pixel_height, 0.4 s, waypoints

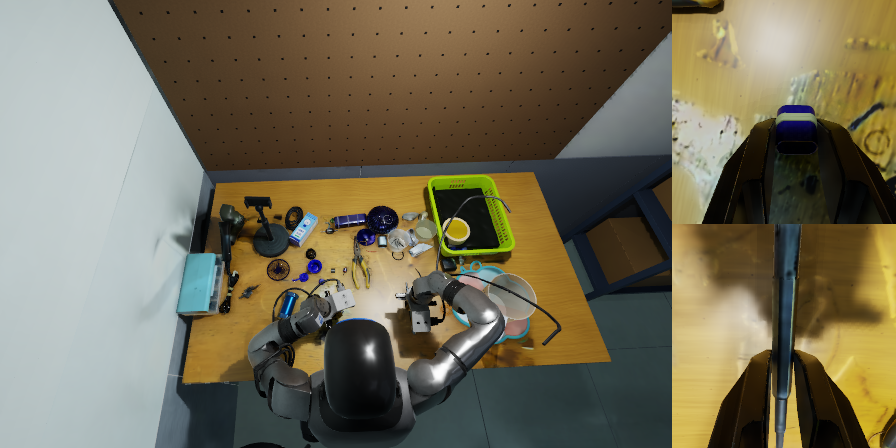R 232 988 247, 1 100 -5, -100 1 -5, 12. L 13 1001 240, 42 89 17, 33 3 -94, 21. Camera 1037, 0 88 47, 100 -1 0

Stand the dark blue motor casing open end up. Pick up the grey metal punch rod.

R408306061494535505488 L336308037494512527479
